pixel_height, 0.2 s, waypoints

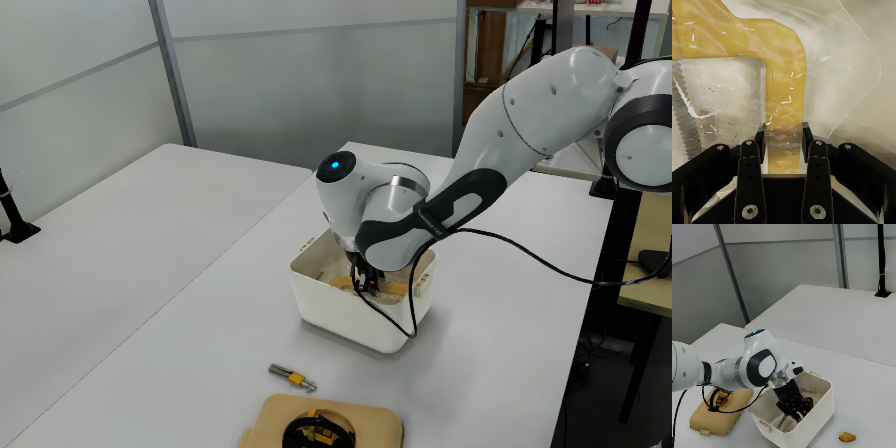R 30 739 887, 17 95 27, 29 -31 90, 37. Camera 787, -4 55 83, 100 7 0

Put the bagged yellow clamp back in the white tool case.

R377289032504501500463
